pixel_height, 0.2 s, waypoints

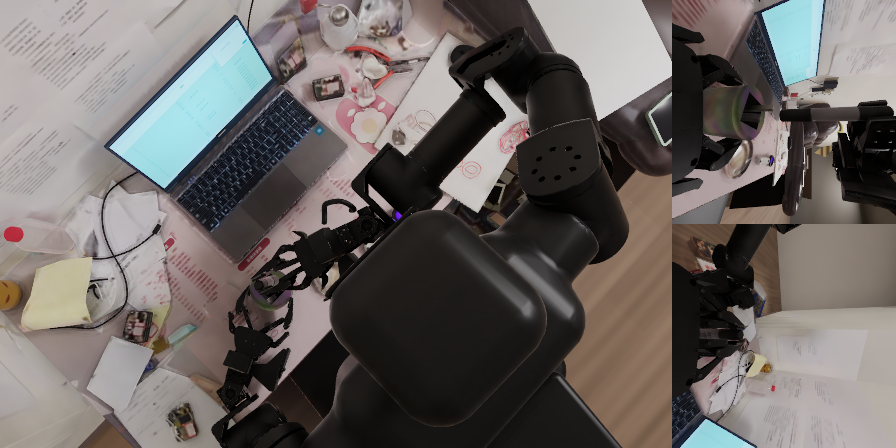R -128 965 8, -88 19 -44, -45 -1 89, 17. L -137 1163 -9, 31 14 94, 95 0 -32, 83. Camera 1217, 0 99 11, 100 0 0

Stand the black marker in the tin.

R259285251497501503485 L272292054500500500489
